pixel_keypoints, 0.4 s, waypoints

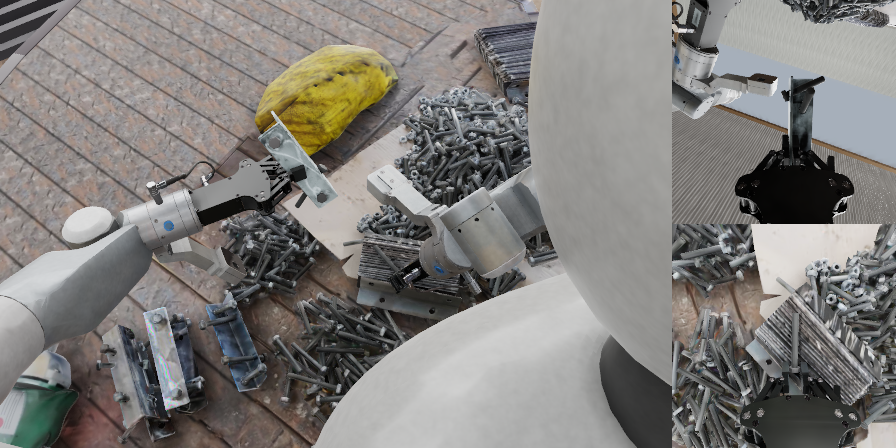R 102 79 844, -22 26 94, 81 -48 33, 14. L -51 -67 720, 91 -36 18, -38 -62 68, 3. Camera 811, 0 -56 -83

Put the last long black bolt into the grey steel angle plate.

R588508463551547468558532464 L360501480446440484450444482
